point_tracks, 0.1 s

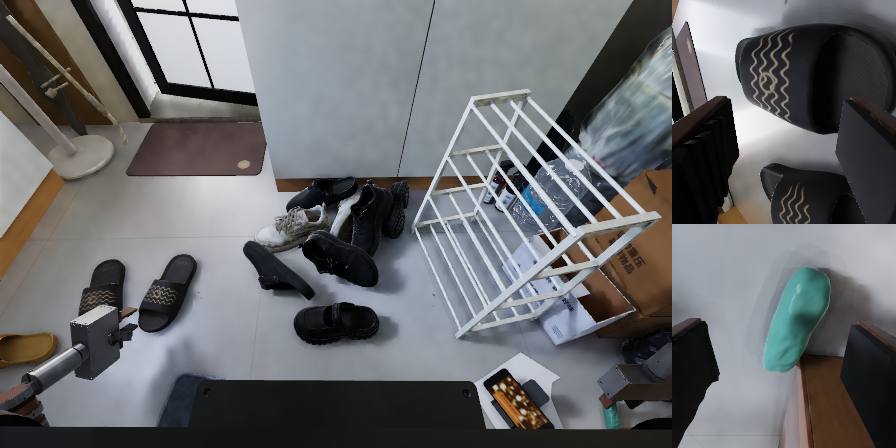R 704 444 799, 0 78 63, 100 1 0, 53. L -554 256 860, 15 -22 96, -12 96 24, 41. Base. Camera 970, 0 -59 -81
0: (647.6, 378.8, 0.724)
1: (603.4, 401.5, 0.799)
2: (632.8, 401.7, 0.799)
10: (90.5, 345.6, 0.745)
11: (130.4, 329.3, 0.868)
12: (129.6, 309.0, 0.853)
base: (0.000, 0.000, 0.000)

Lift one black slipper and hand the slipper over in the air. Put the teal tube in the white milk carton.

0: (646.8, 379.4, 0.726)
1: (602.3, 401.3, 0.802)
2: (631.8, 401.7, 0.802)
10: (93.1, 346.4, 0.753)
11: (132.4, 328.6, 0.876)
12: (131.3, 309.2, 0.859)
